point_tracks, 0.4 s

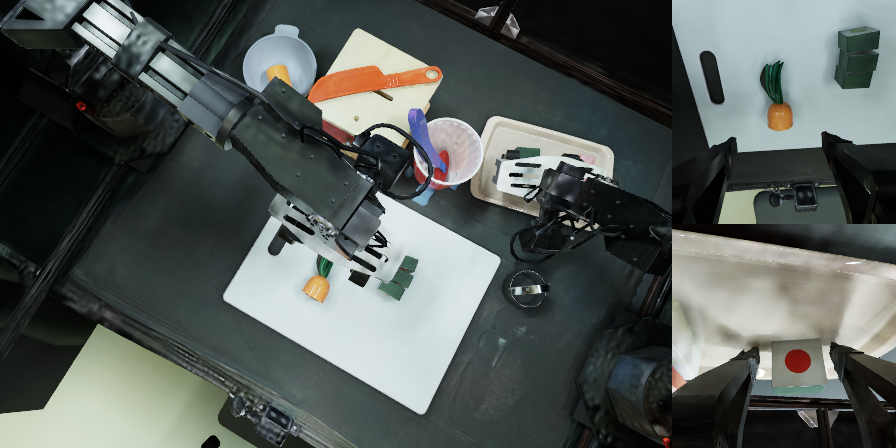R 311 -103 714, 3 -32 95, -100 -9 0, 54. L -8 36 555, -2 21 98, 86 50 -9, 66. Camera 705, 0 -16 -99
0: (556.5, 177.2, 0.600)
1: (545.6, 163.6, 0.714)
2: (501.2, 159.8, 0.714)
10: (330.9, 234.3, 0.437)
11: (358.6, 268.7, 0.551)
12: (301.4, 234.7, 0.558)

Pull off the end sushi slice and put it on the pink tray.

0: (564.9, 182.5, 0.577)
1: (555.2, 168.4, 0.691)
2: (504.3, 164.3, 0.692)
10: (331.0, 234.3, 0.437)
11: (358.6, 268.6, 0.551)
12: (301.6, 234.7, 0.558)
